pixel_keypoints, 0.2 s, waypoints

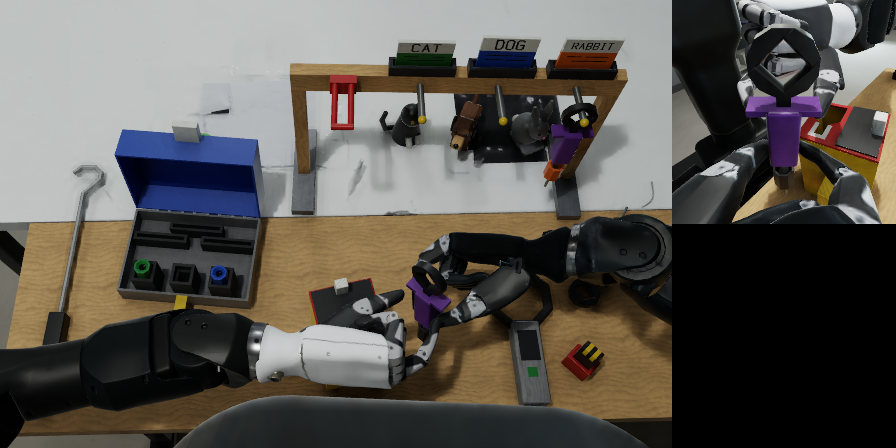R 97 93 759, -62 78 -6, -71 -54 45, 21, tips 7 107 157, 7 149 173, 0 109 113, -18 110 112, -34 114 112. L 81 88 734, 68 -47 56, 73 53 -43, 40, tips 15 88 167, 17 150 174, 13 100 115, 31 105 113, 47 106 109. Camera 872, 0 -45 -89

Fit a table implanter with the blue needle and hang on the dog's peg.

R660499500598640506584623494t500500500 L505726504611653500562596504t500500500i500500500
